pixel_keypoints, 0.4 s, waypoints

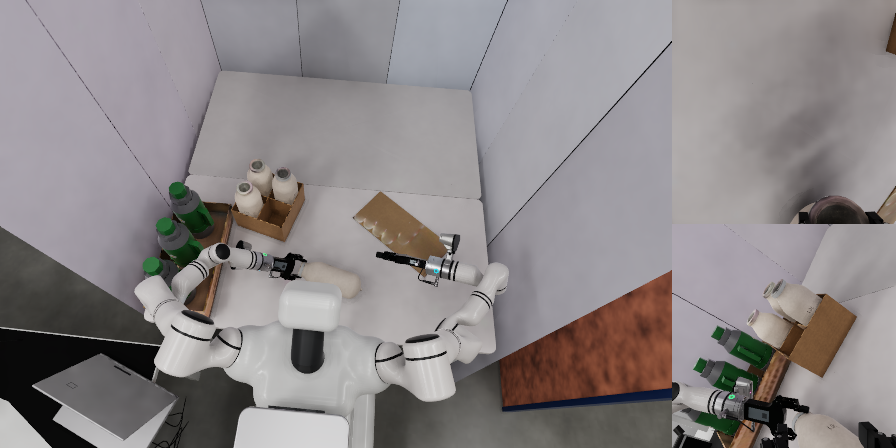R 148 95 1216, -88 -18 44, 44 4 90, 63. L -123 153 1362, 68 20 70, 34 -94 -6, 52. Camera 1354, 2 -46 -89

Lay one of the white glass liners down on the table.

R585559501 L434568528465566519463579516
